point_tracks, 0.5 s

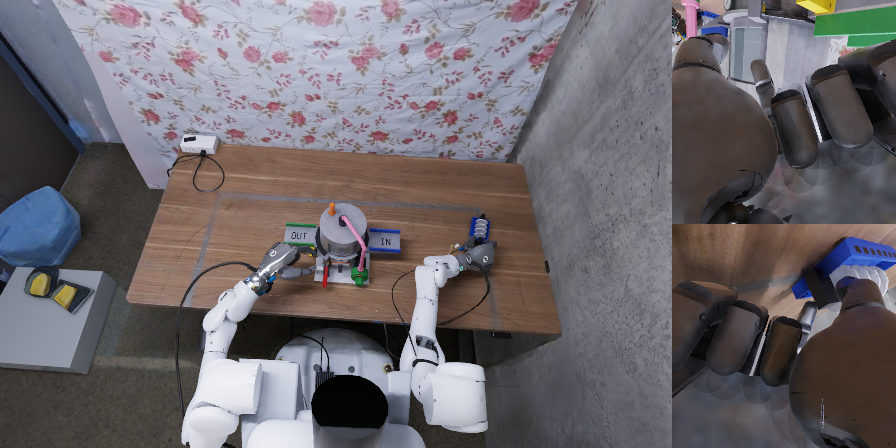R 527 60 1409, 19 -21 96, -95 -27 14, 25, tips -58 -146 228, -56 -179 230, -21 -142 134, -1 -145 130, 17 -145 120. L -70 121 1235, 68 18 71, 9 -98 16, 24, tips -76 150 215, -75 183 215, -35 150 115, -15 151 116, 7 157 113. Camera 1264, 2 -51 -86
0: (485.7, 249.3, 1.294)
1: (486.1, 242.0, 1.406)
2: (473.7, 238.7, 1.412)
3: (-0.058, -0.146, 0.228)
4: (-0.056, -0.179, 0.230)
5: (-0.021, -0.142, 0.134)
6: (-0.001, -0.145, 0.130)
7: (0.017, -0.145, 0.120)
10: (285.4, 257.2, 1.149)
11: (315.0, 254.7, 1.238)
12: (313.6, 268.5, 1.231)
13: (-0.076, 0.150, 0.215)
14: (-0.075, 0.183, 0.215)
15: (-0.035, 0.150, 0.115)
16: (-0.015, 0.151, 0.116)
17: (0.007, 0.157, 0.113)

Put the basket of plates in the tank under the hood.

0: (486.0, 248.7, 1.297)
1: (482.8, 240.4, 1.410)
2: (477.3, 238.9, 1.413)
3: (-0.053, -0.154, 0.226)
4: (-0.053, -0.170, 0.227)
10: (285.5, 257.2, 1.149)
11: (315.0, 254.3, 1.238)
12: (313.6, 268.9, 1.231)
14: (-0.074, 0.183, 0.215)
